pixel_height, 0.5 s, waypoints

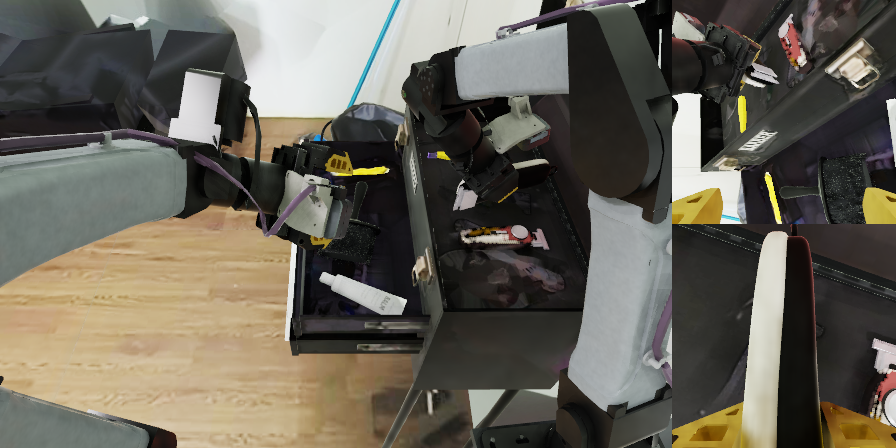R 250 498 481, 60 78 16, 34 -7 -94, 28. L 1 413 367, 81 52 28, -24 71 -66, 65. Camera 563, 0 78 62, 100 0 0

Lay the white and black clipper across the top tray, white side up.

R479176092501448523489 L337200150500500500501
